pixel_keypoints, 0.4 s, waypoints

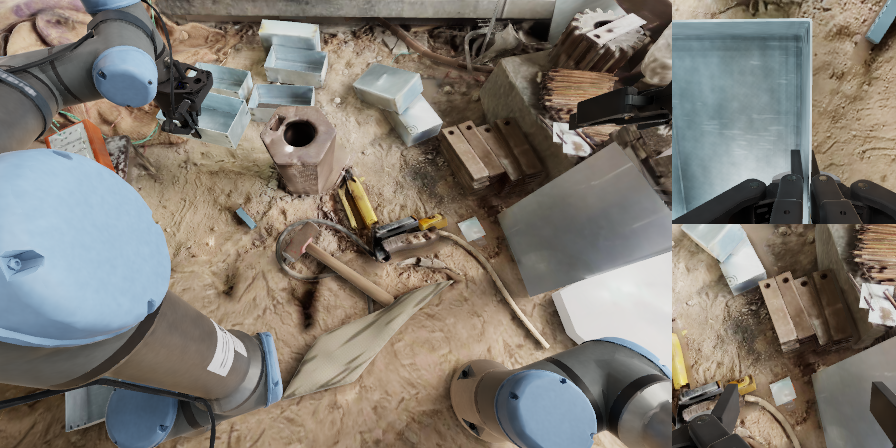R 367 -138 425, 1 -9 100, 100 0 -1, 87. L -331 -217 739, 2 40 92, -28 88 -38, 4. Camera 761, -2 -40 -92

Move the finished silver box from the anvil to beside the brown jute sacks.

L354351625373402610377394605
